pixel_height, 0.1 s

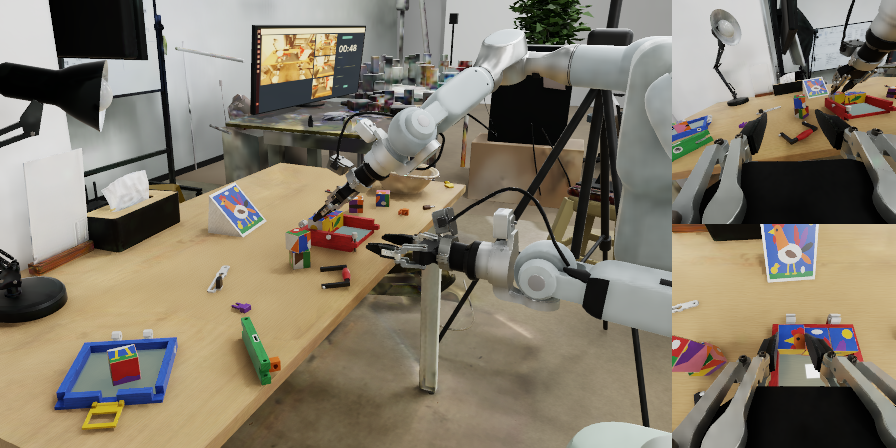R -35 420 1239, -64 70 31, 42 0 91, 39. L 77 381 971, -88 2 48, 48 7 87, 65. Camera 484, 0 33 94, 100 0 0

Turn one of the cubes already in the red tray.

R321214067500501500513 L364244092501504500499
